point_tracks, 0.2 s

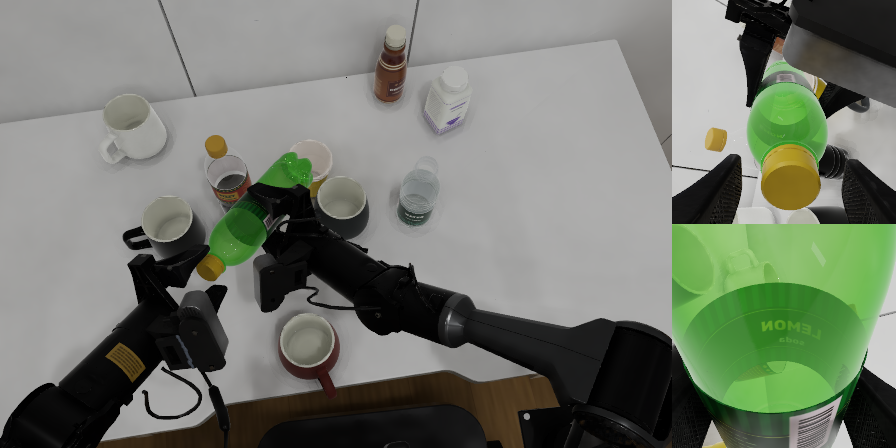R -101 -16 752, -74 -45 49, 6 -77 -63, 59. L -151 58 661, 42 -55 73, 25 84 49, 52. Camera 895, 0 -40 -92
0: (326.2, 255.4, 0.693)
1: (260.4, 234.5, 0.776)
2: (258.7, 187.5, 0.727)
10: (137.6, 346.2, 0.574)
11: (217.5, 297.8, 0.679)
12: (195.3, 248.6, 0.644)

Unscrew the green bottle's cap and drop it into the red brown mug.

0: (326.3, 255.4, 0.693)
1: (260.1, 223.3, 0.764)
2: (259.3, 200.0, 0.739)
10: (137.9, 346.1, 0.574)
11: (217.6, 297.6, 0.679)
12: (195.5, 248.8, 0.644)
